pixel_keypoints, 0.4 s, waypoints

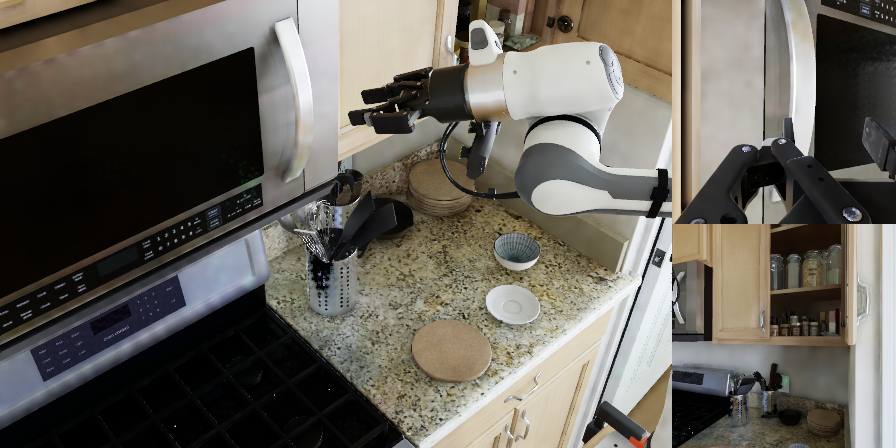R 37 -167 1107, -88 6 47, -34 61 -72, 56. Camera 1353, 0 -76 -65

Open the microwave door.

R537322554474320549456356554
